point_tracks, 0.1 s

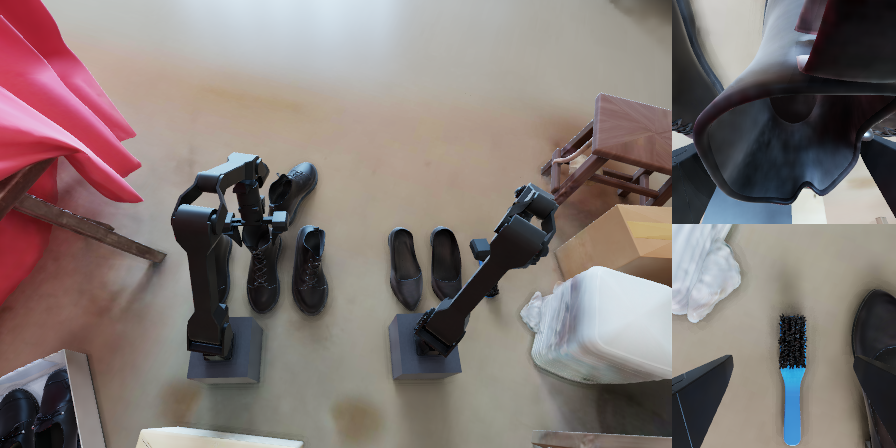R 459 115 1024, 7 75 65, -100 6 3, 86. L -219 52 1029, 1 79 61, 100 -2 1, 86. Camera 1085, 1 -46 -89
0: (512.8, 233.7, 0.946)
1: (521.5, 264.6, 1.022)
2: (482.8, 266.8, 1.026)
10: (250.4, 207.5, 0.955)
11: (276.1, 242.4, 1.029)
12: (238.0, 243.2, 1.029)

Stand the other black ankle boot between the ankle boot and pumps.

0: (512.9, 233.6, 0.945)
1: (521.6, 264.5, 1.022)
2: (482.9, 266.7, 1.026)
10: (248.9, 205.5, 0.940)
11: (275.2, 240.6, 1.016)
12: (236.4, 241.3, 1.015)
